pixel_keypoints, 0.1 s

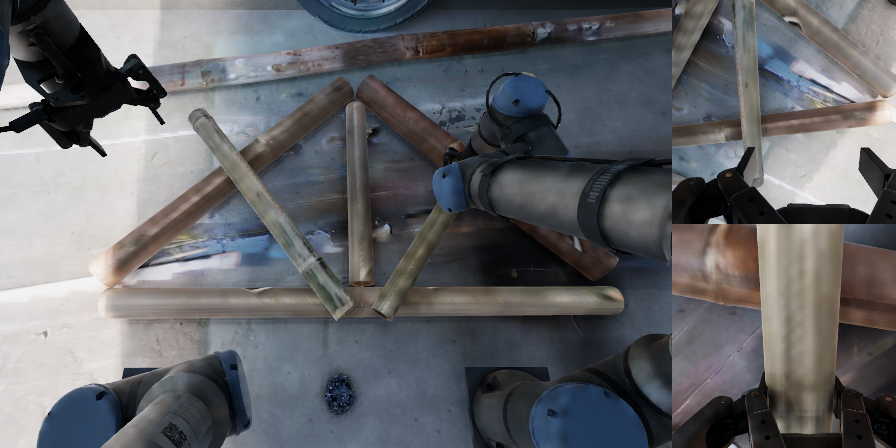R 306 -96 851, 2 36 93, 82 52 -22, 48. L -304 -131 524, 0 37 93, -79 56 -23, 87. Camera 848, 0 -38 -92

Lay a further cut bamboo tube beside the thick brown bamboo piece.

R643403502619438497631446507 L244278501264398499331342501
